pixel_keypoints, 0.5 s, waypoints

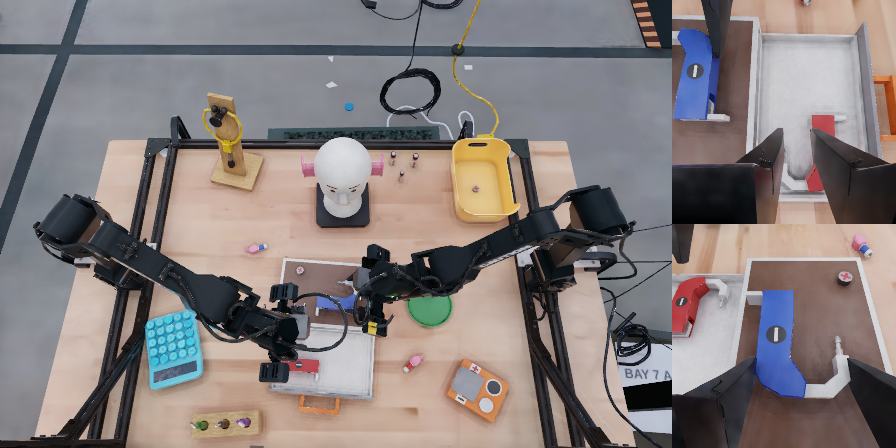R 32 150 975, -70 24 68, 9 -91 41, 64. L -67 229 911, 53 39 75, -7 90 -42, 19. Camera 1031, -1 -40 -91

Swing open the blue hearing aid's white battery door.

R557591525513618532514588514 L441616541481646537481631528
